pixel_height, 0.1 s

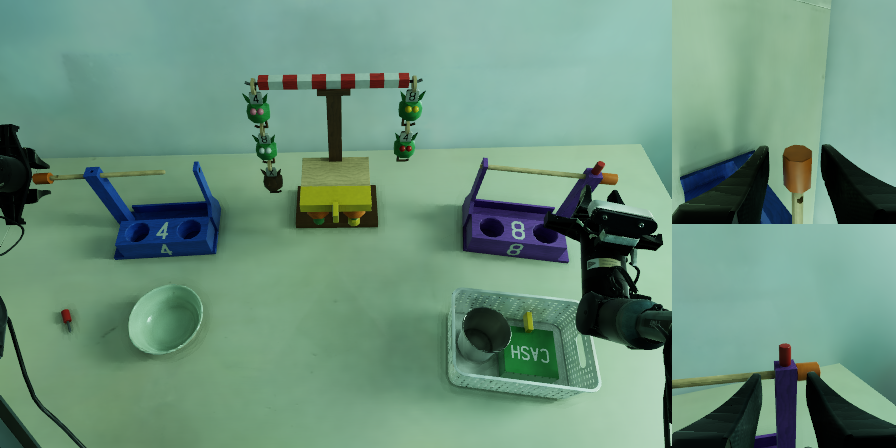R 420 578 441, 28 1 96, 96 -1 -28, 35. L -545 604 514, -4 82 57, -4 -57 82, 42. Camera 766, -1 83 56, 100 2 0

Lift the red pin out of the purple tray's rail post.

R602196191502501500499 L040179162500500500501
